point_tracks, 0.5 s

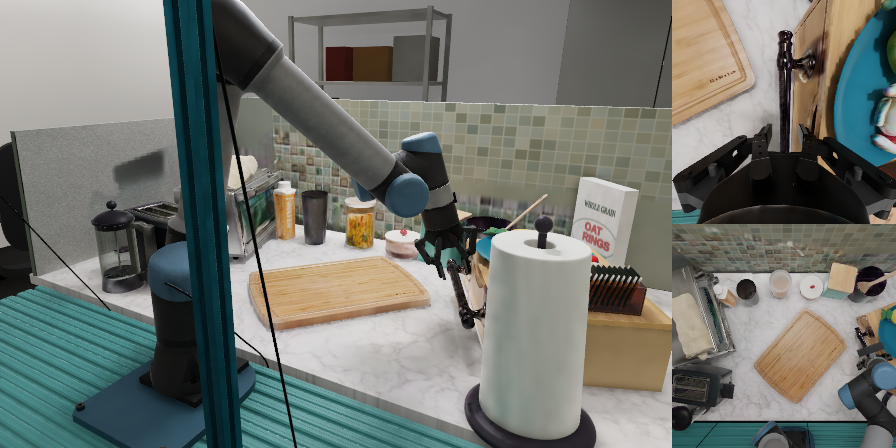R 259 99 1018, 30 92 24, 94 -25 -21, 41. Camera 527, 0 -95 -30
0: (440.3, 218.7, 0.989)
1: (439.9, 272.4, 1.024)
2: (467.7, 266.0, 1.011)

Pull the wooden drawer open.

0: (443.5, 233.3, 0.997)
1: (444.4, 285.8, 1.031)
2: (468.9, 280.3, 1.020)
